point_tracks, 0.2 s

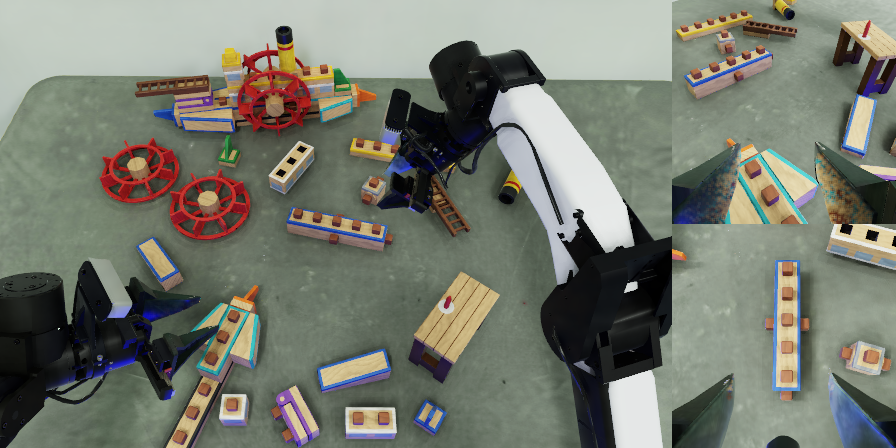R 73 -51 733, -53 43 73, 22 -77 60, 56. L -162 110 621, 74 -15 66, 58 62 -52, 45. Camera 708, 0 -58 -81
0: (447.1, 141.1, 0.645)
1: (383.8, 207.9, 0.710)
2: (392.3, 168.2, 0.756)
10: (94.4, 347.2, 0.542)
11: (212.5, 337.1, 0.604)
12: (187.9, 297.7, 0.638)

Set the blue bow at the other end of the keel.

0: (427.1, 142.7, 0.657)
1: (368.2, 207.6, 0.726)
2: (378.6, 167.8, 0.771)
10: (91.0, 350.5, 0.539)
11: (211.4, 338.8, 0.597)
12: (187.5, 295.6, 0.629)
